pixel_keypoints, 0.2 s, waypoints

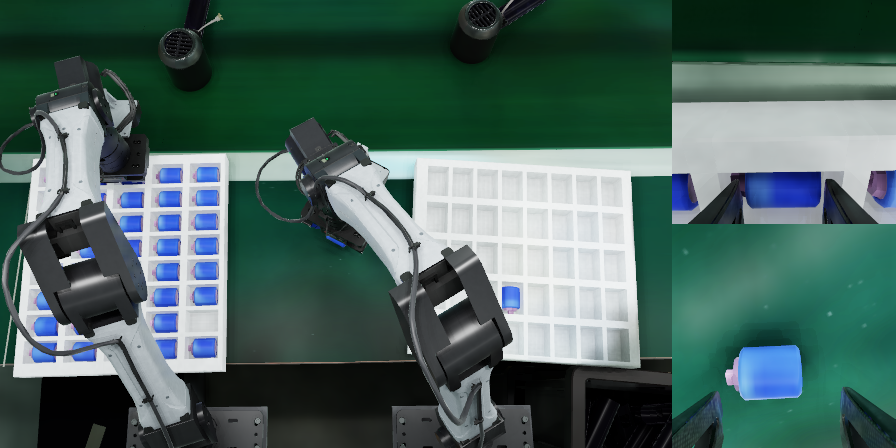R 9 9 1041, 3 29 96, 87 46 -16, 59. L -336 -80 1076, 0 27 96, 100 -3 1, 40. Camera 1060, 0 -26 -97

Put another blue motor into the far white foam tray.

R515467464492489466534510473 L277382471322422475281420475
